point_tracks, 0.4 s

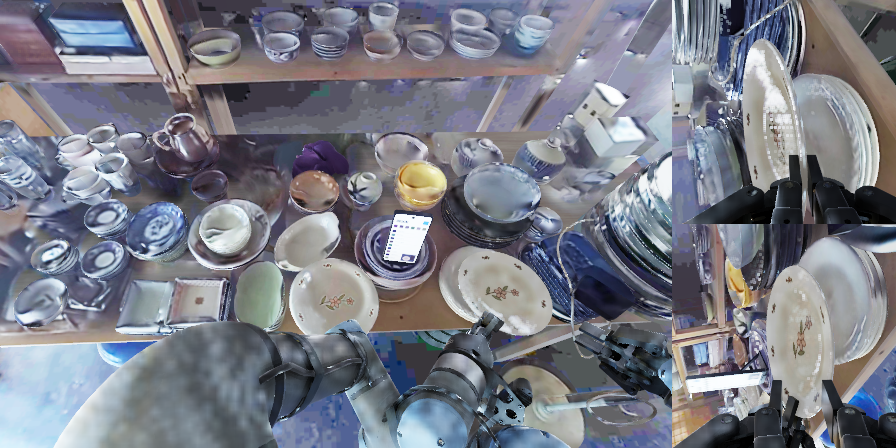R 441 196 559, -57 -35 74, 19 82 54, 28. L 295 188 624, 60 -25 76, -33 79 52, 7. Camera 751, 3 -53 -85
0: (680.4, 384.7, 0.470)
1: (589.8, 326.3, 0.546)
2: (583.5, 343.8, 0.572)
10: (469.1, 354.3, 0.533)
11: (482.2, 323.9, 0.631)
12: (490.0, 315.4, 0.617)

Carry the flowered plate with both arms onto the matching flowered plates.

0: (680.8, 384.7, 0.470)
1: (590.1, 326.4, 0.546)
2: (583.8, 343.8, 0.572)
10: (473.6, 352.0, 0.509)
11: (489.5, 318.9, 0.603)
12: (495.5, 312.2, 0.592)
